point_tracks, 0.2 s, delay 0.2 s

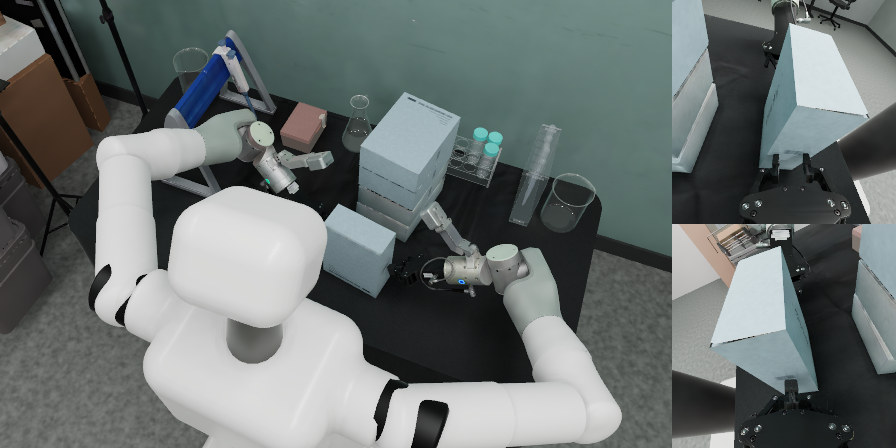R 122 97 1331, -79 3 61, 52 -50 70, 0. L -26 23 1379, 61 78 12, -51 50 -70, 31. Camera 1255, 0 -55 -83
0: (443.3, 269.9, 1.258)
1: (391.0, 271.7, 1.324)
2: (395.2, 266.6, 1.338)
10: (291.0, 191.6, 1.365)
11: (318.4, 240.3, 1.362)
12: (330.4, 228.4, 1.397)

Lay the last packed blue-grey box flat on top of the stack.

0: (439.1, 268.1, 1.261)
1: (387.2, 270.0, 1.328)
2: (391.5, 265.0, 1.342)
10: (295.6, 194.6, 1.363)
11: (322.8, 243.5, 1.359)
12: (334.8, 231.6, 1.395)
